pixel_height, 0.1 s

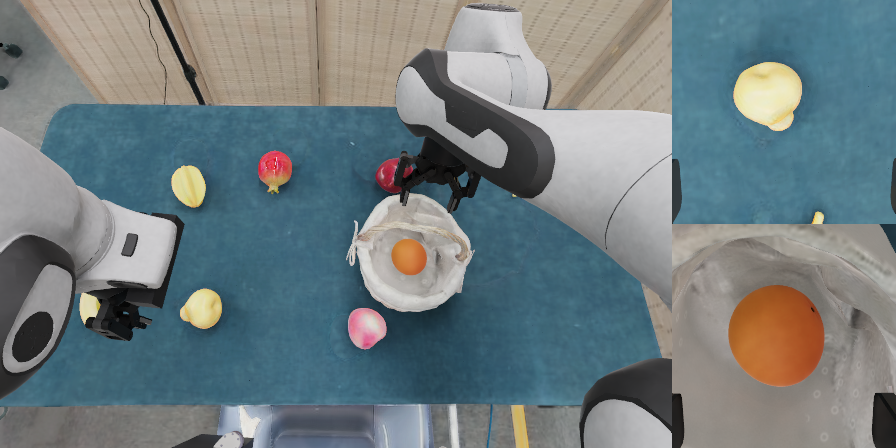R 183 656 297, -7 91 -42, 99 -1 -17, 76. L -235 524 112, 0 100 -2, -10 -2 -99, 85. Camera 840, 2 93 36, 100 -2 0

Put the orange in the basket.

R427204183500500501501
